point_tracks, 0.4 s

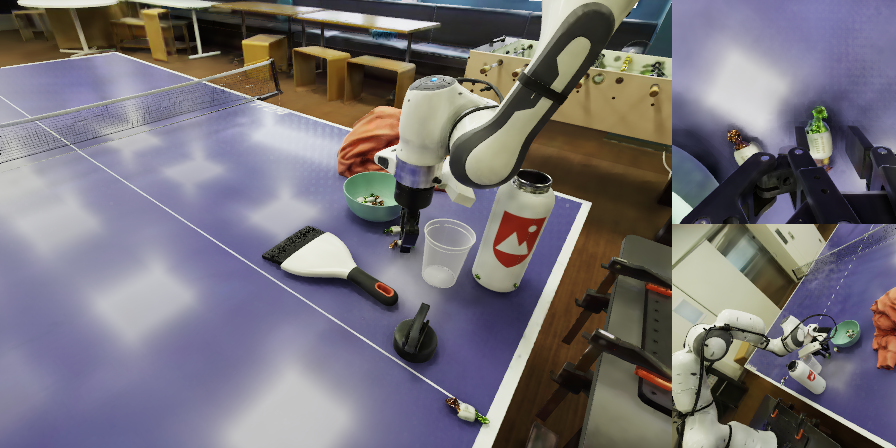R 152 40 789, 0 77 64, -11 63 -76, 34. Camera 506, 2 -81 -58
0: (412.8, 197.5, 0.712)
1: (404.8, 234.0, 0.810)
2: (405.7, 250.6, 0.768)

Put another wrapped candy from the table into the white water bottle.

0: (411.1, 197.0, 0.716)
1: (403.4, 233.2, 0.814)
2: (404.0, 249.8, 0.772)
